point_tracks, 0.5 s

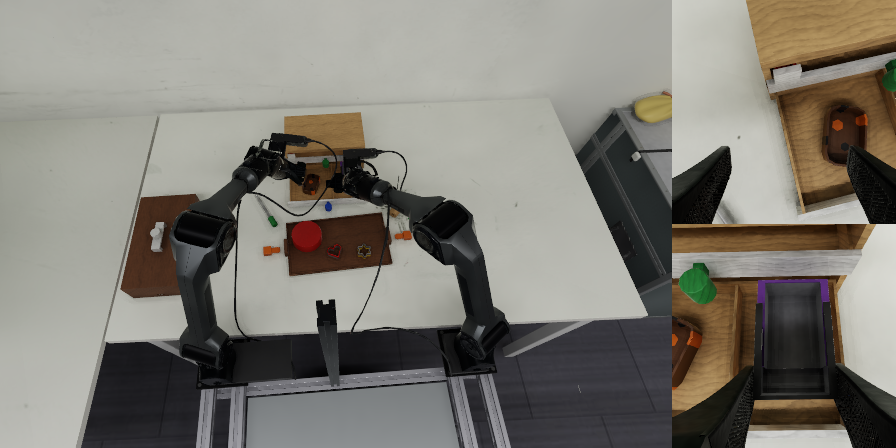R 42 -124 1090, -3 -13 99, 100 -7 3, 52. L -144 -150 1066, 10 -2 99, 99 14 -10, 81. Camera 954, -1 -49 -87
0: (353.9, 182.1, 0.971)
1: (338.3, 182.2, 1.089)
2: (362.7, 180.6, 1.091)
10: (274.5, 166.0, 0.947)
11: (303.0, 173.8, 1.061)
12: (268.6, 169.4, 1.071)

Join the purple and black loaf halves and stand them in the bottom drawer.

0: (353.3, 182.5, 0.969)
1: (339.6, 182.3, 1.087)
2: (360.3, 180.9, 1.088)
10: (274.7, 164.7, 0.947)
11: (303.0, 172.0, 1.062)
12: (268.4, 167.7, 1.071)
